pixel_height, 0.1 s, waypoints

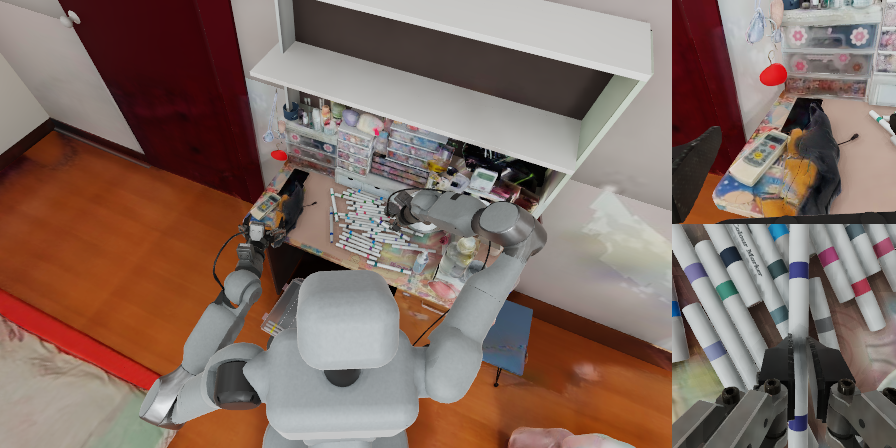R 232 1204 798, -18 93 32, 60 -15 78, 12. L -210 1022 722, 9 23 97, 100 0 -9, 100. Camera 1235, 1 83 56, 100 -2 0

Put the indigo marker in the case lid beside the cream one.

R385226071500499499488
